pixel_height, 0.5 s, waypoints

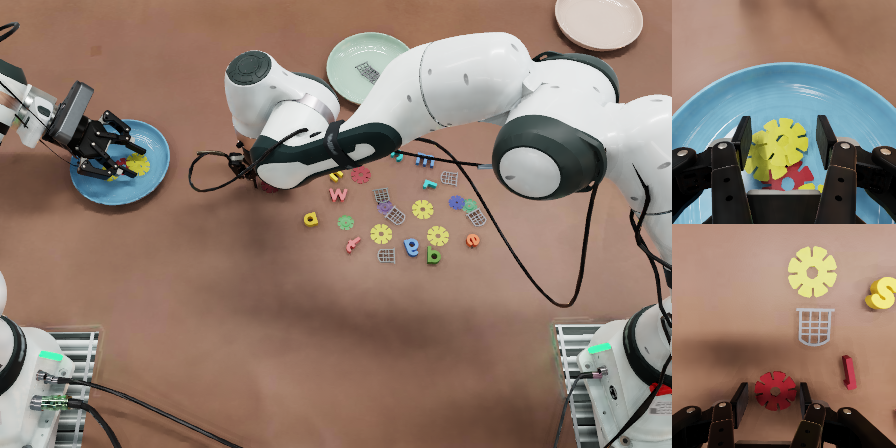R -128 1072 585, 0 100 0, 100 0 0, 53. L -398 1054 620, 77 62 -16, -20 0 -98, 53. Camera 1083, 0 91 42, 100 0 0

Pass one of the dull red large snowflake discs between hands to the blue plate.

R270182011500500500458 L136162028500500500499
